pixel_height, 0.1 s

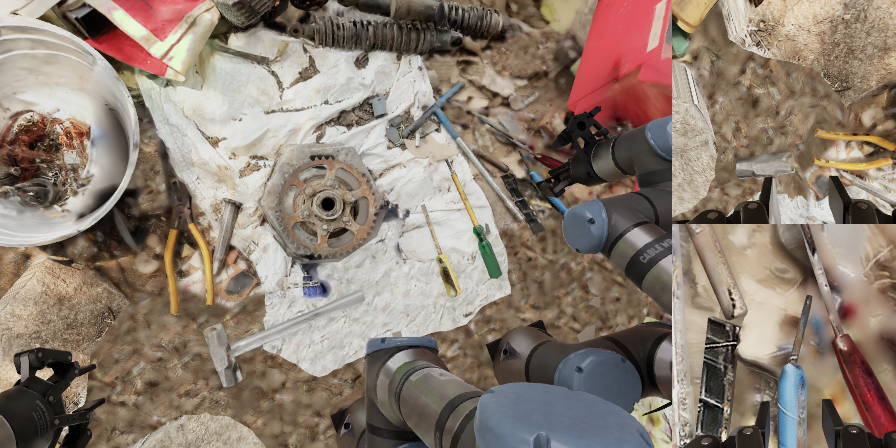R 624 863 209, 0 100 1, 77 0 64, 39. L -194 651 -136, 25 96 9, -27 -2 96, 42. Camera 899, 19 98 12, 98 -19 0

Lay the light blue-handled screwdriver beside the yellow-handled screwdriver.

R546181028500500500501 L089387249500500500501
